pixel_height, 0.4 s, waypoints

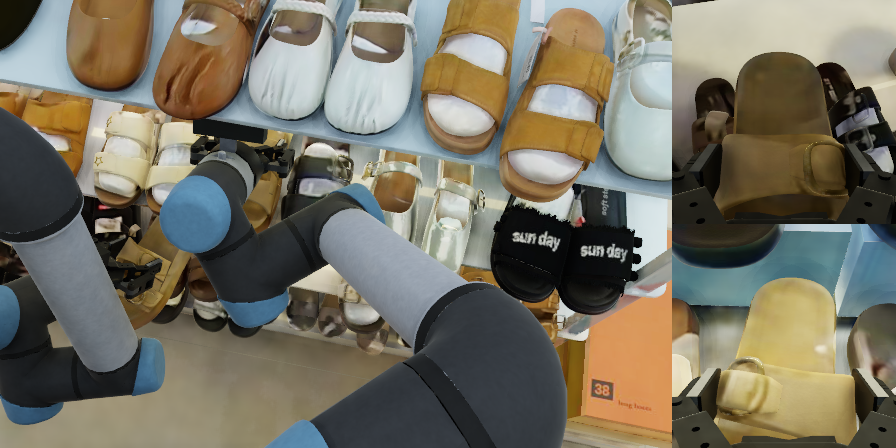R -123 867 465, 12 70 70, 99 0 -17, 73. L -333 1037 345, 41 72 56, 85 -9 -51, 68. Camera 1300, 0 93 36, 100 0 0

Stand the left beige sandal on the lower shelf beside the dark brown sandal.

R239180496508486511461 L138255263500500500462
